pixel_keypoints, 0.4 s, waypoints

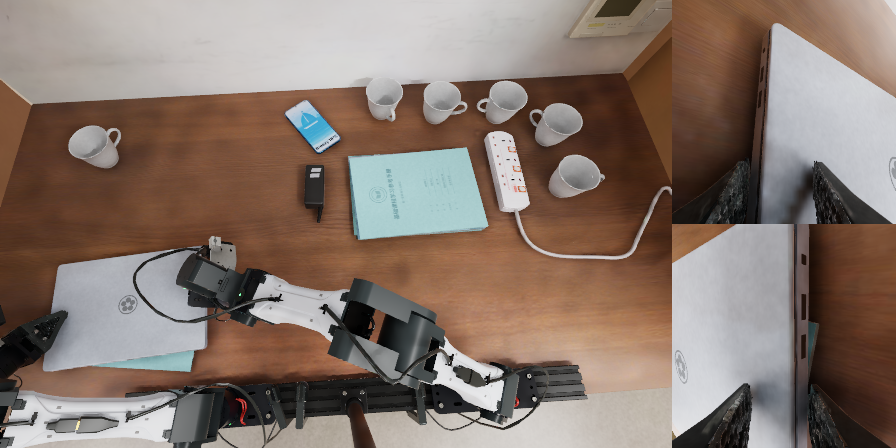R -287 138 766, -65 10 75, 76 16 63, 32. L -582 197 748, 29 -53 79, 80 -32 -51, 37. Camera 789, -1 -36 -93

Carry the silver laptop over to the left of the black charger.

R388597481352594482373595479 L159714491224635493214642489
